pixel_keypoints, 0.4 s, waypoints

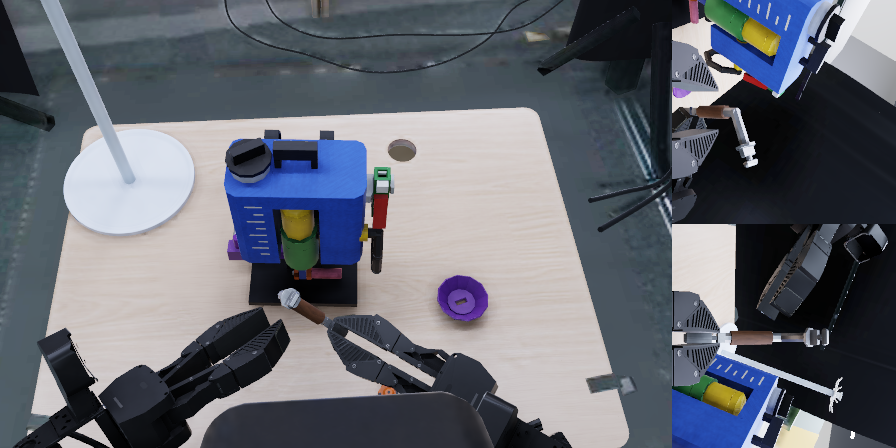R 8 122 758, -83 -41 38, 50 -85 16, 10. L -73 111 713, 76 -49 43, 58 20 -79, 37. Camera 906, 0 -54 -84

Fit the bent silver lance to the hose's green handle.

R601740501503672501512650499 L341751504452666502424638506
